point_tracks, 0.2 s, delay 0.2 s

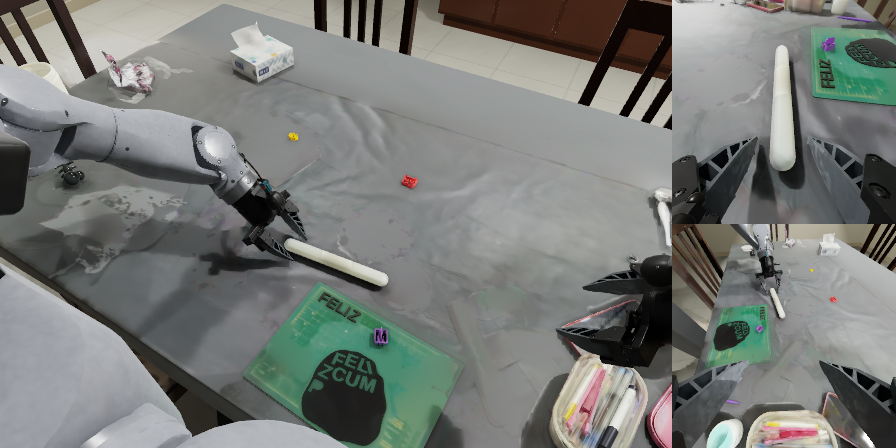R 307 107 550, -52 10 85, 68 -55 48, 82. L -84 48 890, 64 69 34, -42 69 -59, 58. Camera 714, 0 -65 -76
0: (695.2, 316.3, 0.448)
1: (562.1, 336.3, 0.525)
2: (595.2, 283.9, 0.574)
10: (253.8, 206.1, 0.849)
11: (285.7, 261.4, 0.867)
12: (303.9, 234.1, 0.913)

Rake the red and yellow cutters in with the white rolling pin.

0: (695.3, 316.5, 0.448)
1: (562.0, 336.7, 0.525)
2: (595.3, 283.9, 0.574)
10: (254.5, 207.1, 0.850)
11: (286.4, 262.2, 0.869)
12: (304.3, 235.2, 0.914)
